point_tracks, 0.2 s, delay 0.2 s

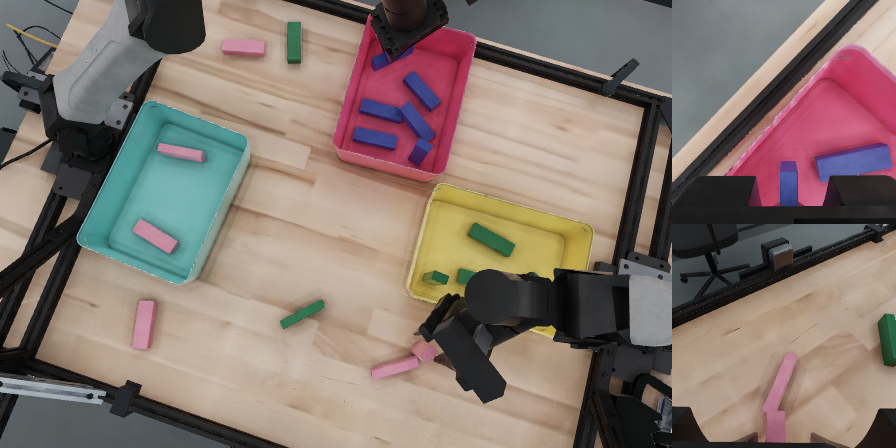R 140 176 638, -63 56 54, -60 -79 11, 45. L 90 -282 717, 27 2 96, 46 88 -14, 12. Camera 710, 0 -17 -99
0: (498.1, 306.1, 0.573)
1: (444.3, 361.1, 0.634)
2: (416.9, 325.1, 0.641)
10: (376.8, 21.1, 0.602)
11: (394.4, 62.8, 0.715)
12: (385.3, 47.1, 0.720)

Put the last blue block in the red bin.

0: (497.2, 311.0, 0.569)
1: (443.8, 367.1, 0.628)
2: (415.9, 331.0, 0.636)
10: (375.8, 33.7, 0.623)
11: (390.7, 71.6, 0.737)
12: (385.6, 61.8, 0.740)
